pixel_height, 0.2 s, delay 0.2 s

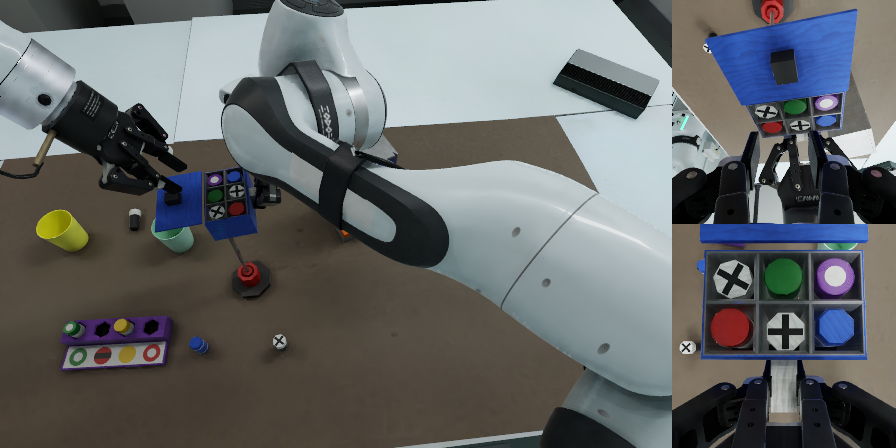R -137 543 376, -33 94 -8, -19 1 98, 19. L -244 445 349, 51 86 2, -1 -1 100, 40. Camera 810, 0 86 51, 100 0 0

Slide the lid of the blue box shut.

R260198268500500500481 L162181351499480501500
